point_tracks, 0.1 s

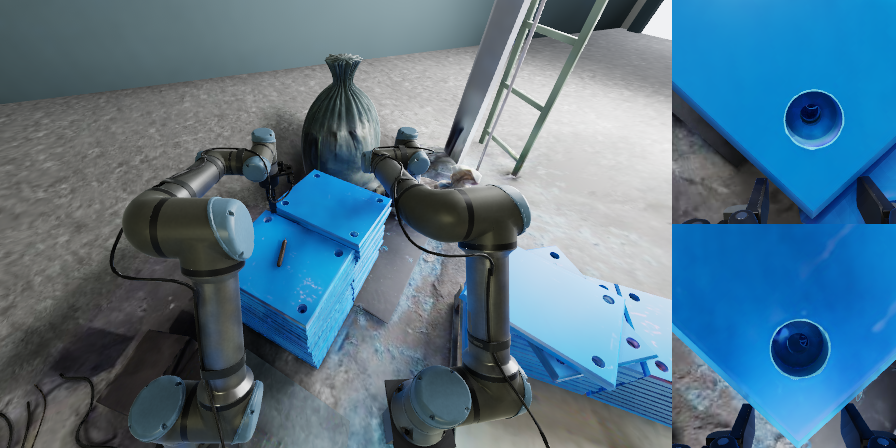R 234 -99 1192, -9 72 69, -26 -69 68, 60. L -257 -72 1117, -4 71 70, 27 69 -68, 60. Camera 1236, 1 -68 -73
0: (396.6, 178.1, 1.109)
1: (393.6, 207.0, 1.165)
2: (386.4, 195.5, 1.219)
10: (269.0, 182.2, 1.033)
11: (274.1, 212.8, 1.090)
12: (271.8, 200.2, 1.144)

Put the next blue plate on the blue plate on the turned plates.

0: (396.0, 178.9, 1.110)
1: (393.0, 207.8, 1.166)
2: (385.8, 196.1, 1.220)
10: (269.9, 182.9, 1.037)
11: (274.8, 213.3, 1.094)
12: (272.6, 200.7, 1.148)
